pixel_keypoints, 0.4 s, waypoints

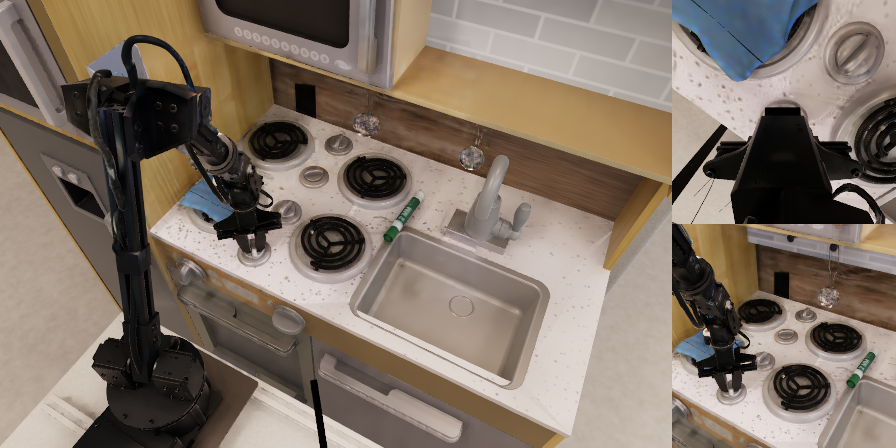R -131 29 800, 0 63 77, 97 -18 15, 10. Camera 644, -1 -63 -78

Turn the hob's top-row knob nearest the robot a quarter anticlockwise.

R405451498413534496420521504
